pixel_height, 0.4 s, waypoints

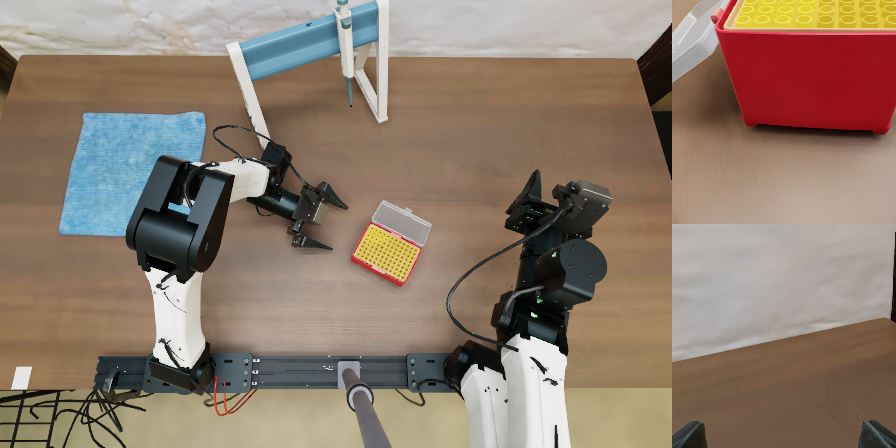R 355 547 239, 33 9 94, 94 5 -34, 57. L 5 759 230, 88 36 -31, -35 6 -93, 95. Camera 788, 1 95 30, 100 -1 0

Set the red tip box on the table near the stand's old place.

R554202219490507497501 L336228026491500504501
